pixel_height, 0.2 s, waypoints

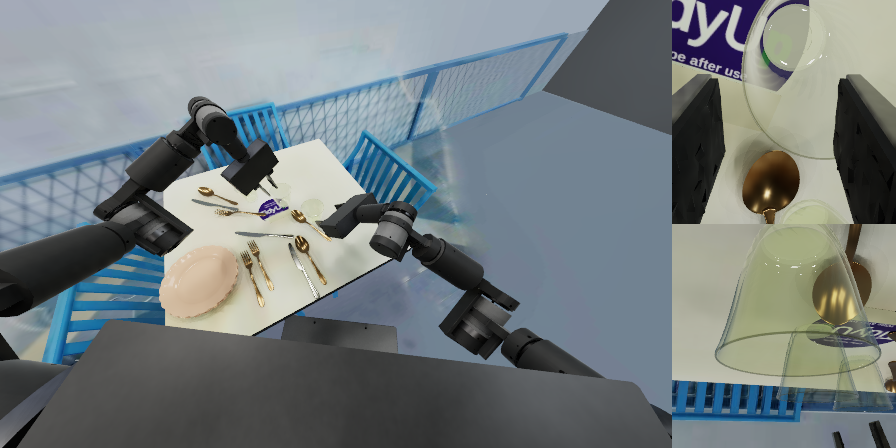R -24 511 386, -53 69 50, -68 0 -73, 86. L -240 491 493, 16 97 20, 59 -25 77, 31. Base. Head 6 54. Camera 609, 0 82 57, 100 0 0

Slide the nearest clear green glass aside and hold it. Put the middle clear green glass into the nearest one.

R326215097501500500500 L271191111501501499501 B500500501 E500499
